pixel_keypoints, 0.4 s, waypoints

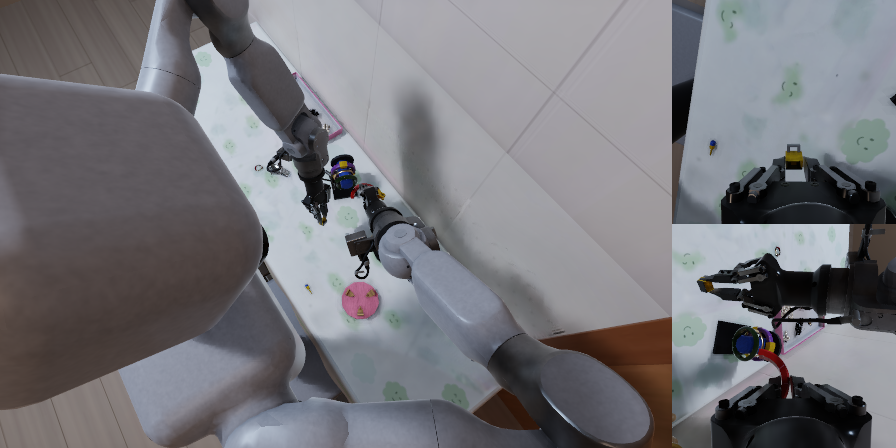R 64 -92 921, -20 -49 85, -29 -80 -53, 9. L -39 -11 1079, 13 67 73, 57 -66 49, 18. Camera 1105, 0 -38 -93

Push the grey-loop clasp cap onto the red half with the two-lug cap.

R539478500527451497524440503 L489418435516468396514475399
